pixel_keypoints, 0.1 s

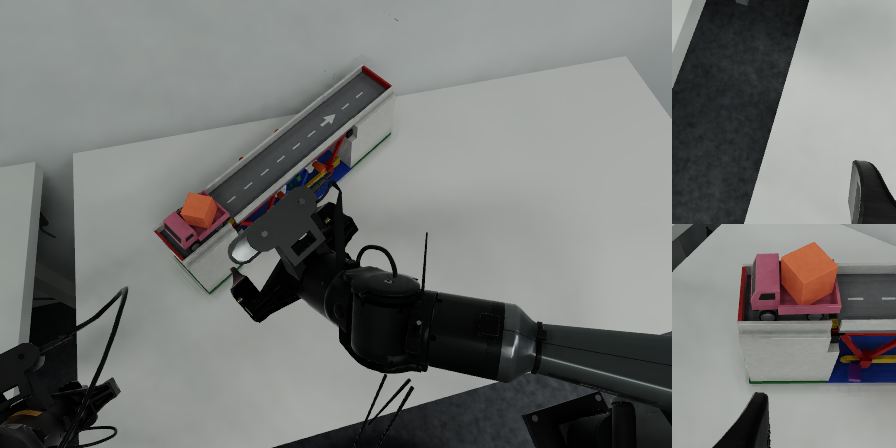R -75 26 535, -55 -24 80, 70 -65 30, 96. L -331 223 572, -21 7 98, 86 -46 22, 22. Camera 740, 0 -43 -90

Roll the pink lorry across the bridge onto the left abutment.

done
